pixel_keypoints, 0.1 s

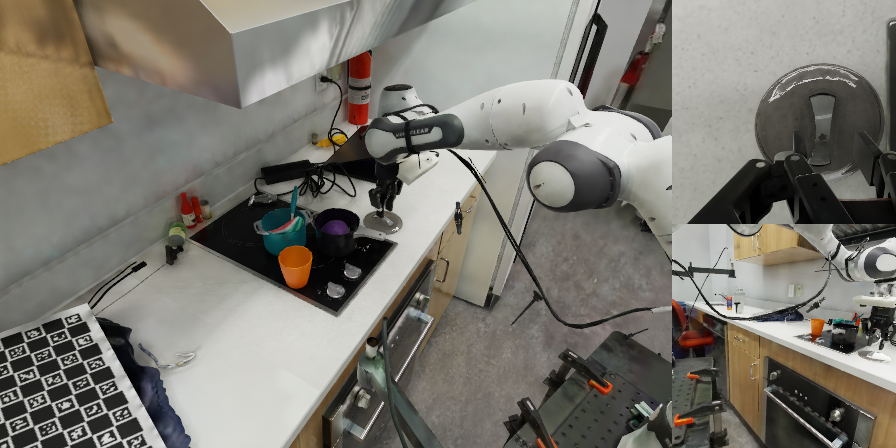R 136 -39 1164, -2 80 60, -66 45 -61, 40. Camera 722, 1 -80 -61

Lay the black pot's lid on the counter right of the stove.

R551431508554480506542492512
